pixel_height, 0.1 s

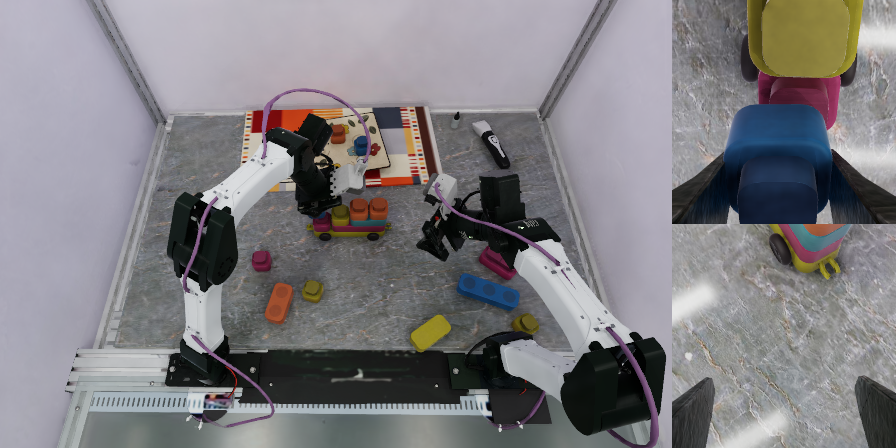R 171 790 423, -71 57 42, 51 0 86, 67. L -70 848 527, 36 93 5, 2 4 -100, 42. Camera 951, -3 87 49, 100 3 0

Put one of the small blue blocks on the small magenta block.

R427231161500500500501 L319208103500502499482
